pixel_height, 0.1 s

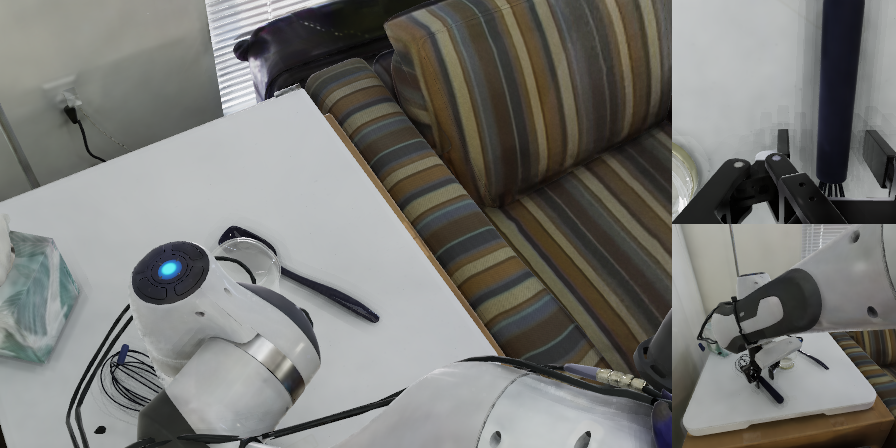R -142 907 360, 1 100 0, -49 0 -87, 55. Camera 929, 0 81 59, 100 0 0

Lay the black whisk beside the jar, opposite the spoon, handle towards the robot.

R216416048500500500499
